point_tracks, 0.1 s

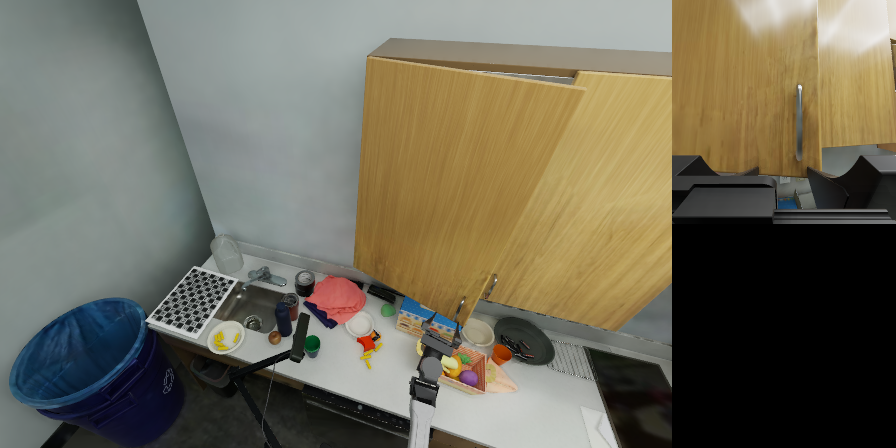R 377 330 1006, 48 -81 33, 85 33 -42, 73. Camera 1399, 1 -77 -63
0: (433.0, 353.8, 0.966)
1: (432.7, 314.0, 1.025)
2: (459.9, 326.7, 0.986)

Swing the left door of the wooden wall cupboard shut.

0: (441.1, 338.9, 1.004)
1: (439.1, 300.8, 1.058)
2: (466.1, 312.0, 1.022)
